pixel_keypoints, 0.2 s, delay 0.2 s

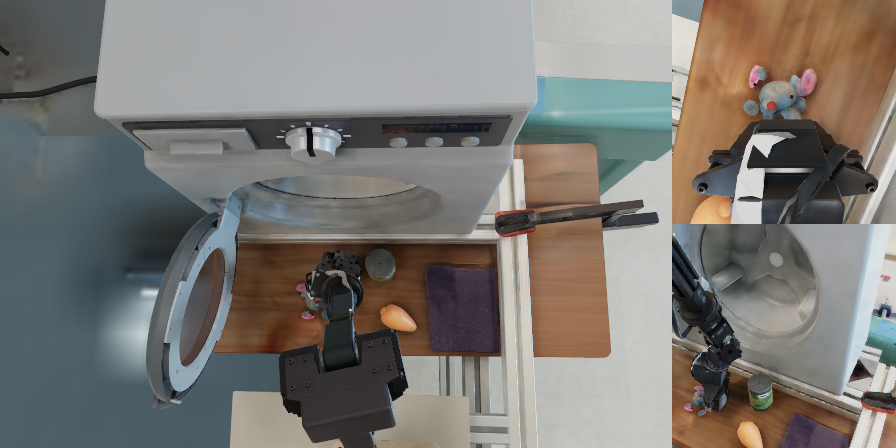R -3 101 915, -7 25 97, -28 -93 22, 31. Camera 927, -10 -21 -97

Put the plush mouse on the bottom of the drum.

R501581441499619450492586446
